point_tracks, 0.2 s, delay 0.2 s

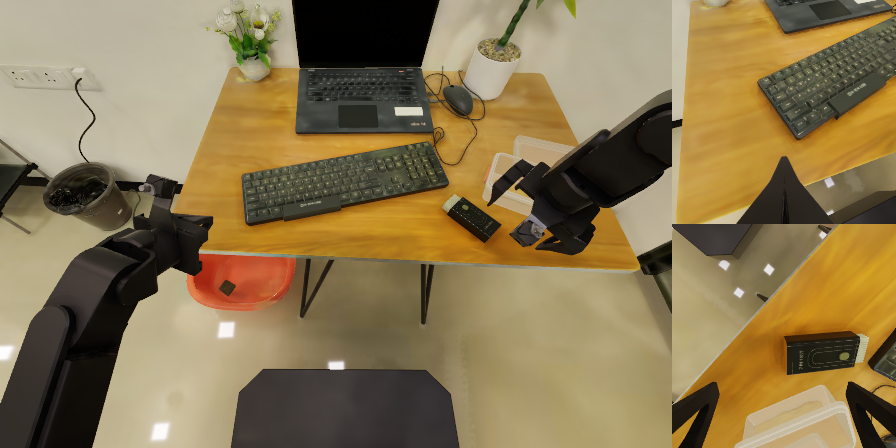R 304 -3 500, -12 41 91, -66 -71 23, 99. L -214 -3 497, 29 -39 88, 94 30 -18, 0. Base. Camera 519, 0 -51 -86
0: (578.7, 184.7, 0.391)
1: (546.9, 248.4, 0.486)
2: (489.8, 197.7, 0.514)
10: (146.5, 257.2, 0.392)
11: (212.8, 224.2, 0.495)
12: (202.5, 220.5, 0.499)
base: (0.000, 0.000, 0.000)

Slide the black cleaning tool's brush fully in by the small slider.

0: (578.7, 184.8, 0.391)
1: (546.8, 248.4, 0.486)
2: (489.8, 197.7, 0.514)
10: (146.6, 257.1, 0.392)
11: (212.8, 224.1, 0.495)
12: (202.5, 220.4, 0.499)
base: (0.017, 0.009, 0.000)
